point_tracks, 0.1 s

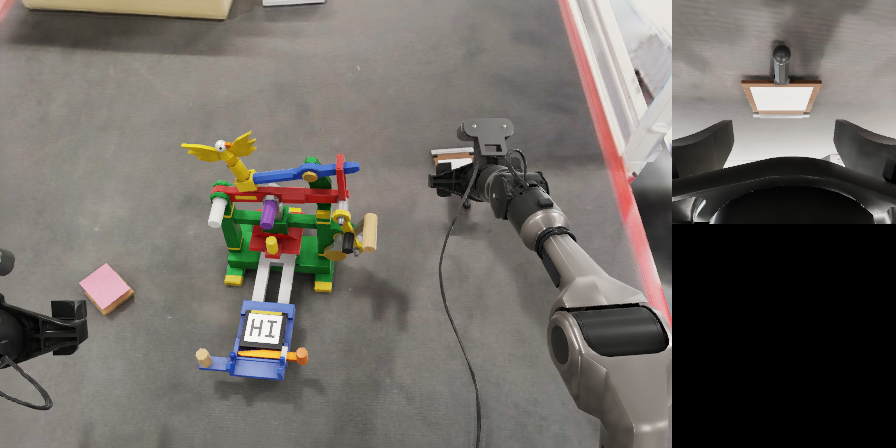R 226 -88 945, -8 -16 98, -99 8 -6, 85. L -329 97 608, -1 -14 99, -100 2 -1, 84. Camera 795, 0 -56 -83
0: (493.1, 178.6, 0.826)
1: (498.3, 170.4, 0.948)
2: (437.9, 175.1, 0.941)
10: (-34.0, 352.2, 0.489)
11: (-10.5, 313.2, 0.608)
12: (84.7, 311.4, 0.609)

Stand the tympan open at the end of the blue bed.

0: (491.1, 183.3, 0.835)
1: (496.8, 177.8, 0.957)
2: (436.8, 182.5, 0.951)
10: (-33.9, 352.0, 0.489)
11: (-10.6, 313.2, 0.608)
12: (84.7, 311.4, 0.609)
